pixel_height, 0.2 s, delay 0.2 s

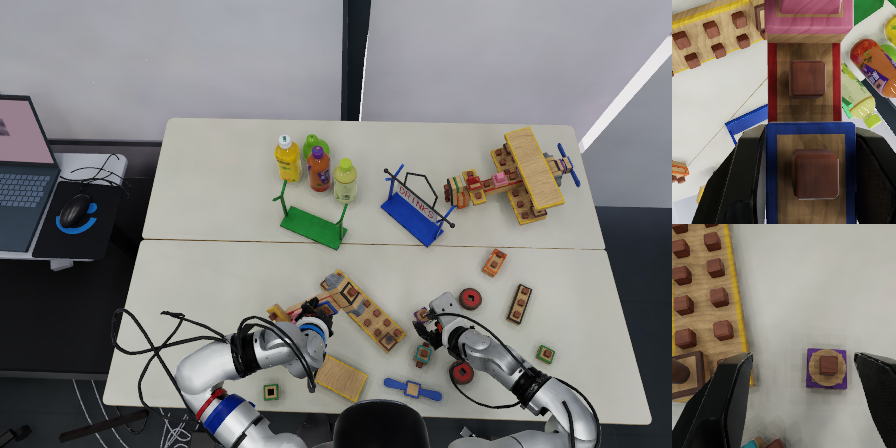R 182 965 250, -45 68 58, 84 9 54, 53. L -43 857 242, 13 72 69, -63 -48 61, 31. Camera 1048, -1 90 44, 100 2 0

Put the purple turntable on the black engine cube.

R430319065495504490501 L321307191500500500485
